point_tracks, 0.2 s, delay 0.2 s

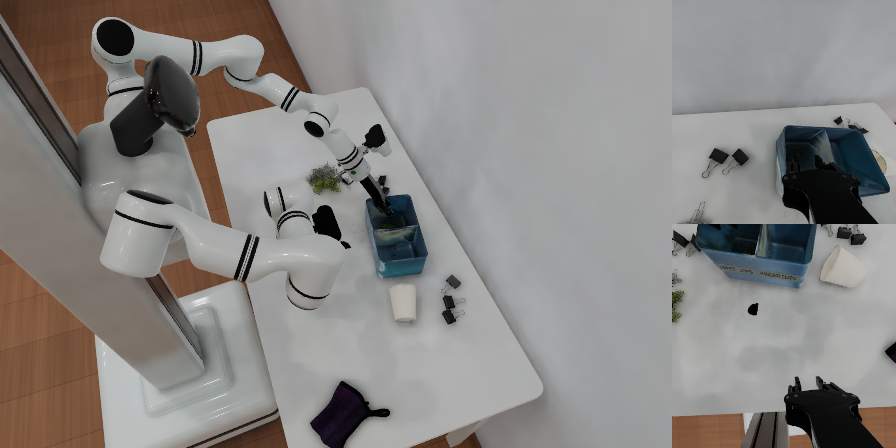R -95 145 1119, 0 58 82, 35 77 -54, 35. L 140 -46 1248, 54 60 59, 11 65 -75, 34. Camera 1088, 0 -58 -82
0: (293.7, 258.1, 1.021)
1: (293.8, 274.2, 1.134)
2: (300.7, 293.0, 1.104)
10: (365.2, 178.1, 1.177)
11: (389.1, 213.3, 1.228)
12: (385.3, 201.0, 1.269)

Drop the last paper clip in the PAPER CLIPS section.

0: (293.7, 258.1, 1.021)
1: (293.8, 274.4, 1.133)
2: (300.5, 292.7, 1.105)
10: (358.6, 175.6, 1.161)
11: (383.0, 211.5, 1.212)
12: (379.4, 199.0, 1.253)
